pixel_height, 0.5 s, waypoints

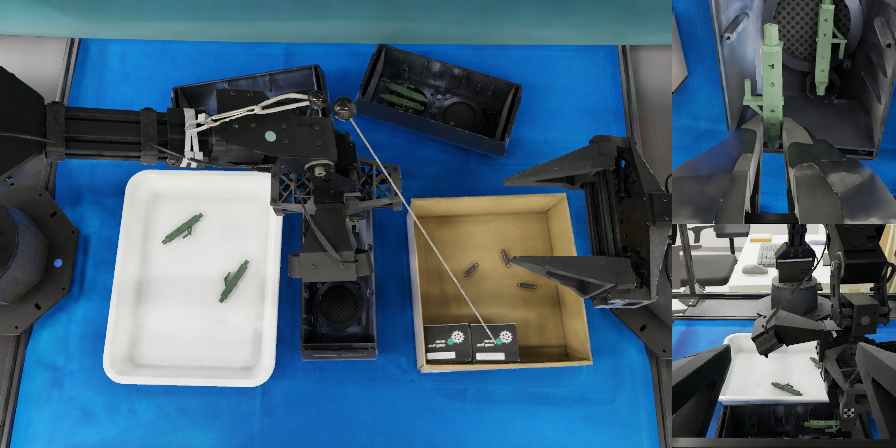R 163 520 158, -100 -1 2, 2 1 100, 69. L 0 732 237, 13 99 0, -99 13 0, 9. Camera 823, -2 96 29, 100 2 0

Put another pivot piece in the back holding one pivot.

R526220304500500500500 L345222038499500503491
